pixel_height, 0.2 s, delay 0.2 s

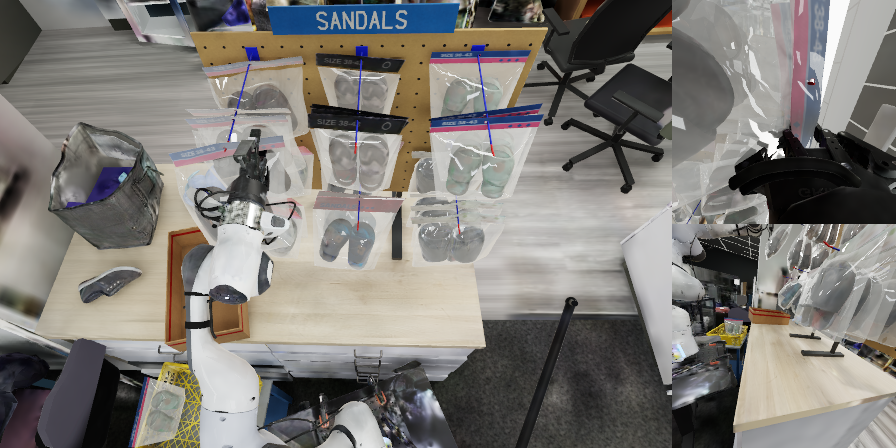R -207 642 578, 9 -8 99, -11 -99 -7, 40. Camera 1447, -6 87 49, 100 6 0

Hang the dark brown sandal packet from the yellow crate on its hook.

R263130800500501500460
